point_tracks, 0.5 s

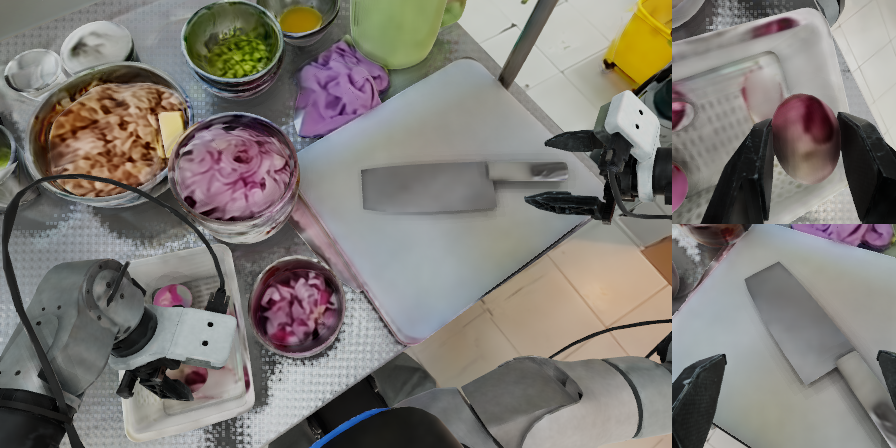R 248 -64 508, -73 -10 68, 47 -79 40, 82. L -165 174 479, 25 67 70, -6 74 -67, 32. Camera 618, 0 -37 -93
0: (670.9, 171.9, 0.427)
1: (531.6, 203.6, 0.488)
2: (555.4, 140.1, 0.529)
10: (125.8, 325.6, 0.394)
11: (182.4, 402.0, 0.461)
12: (195.7, 356.9, 0.496)

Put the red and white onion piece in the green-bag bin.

10: (124.8, 320.2, 0.391)
11: (188.8, 390.9, 0.463)
12: (198.3, 351.8, 0.492)
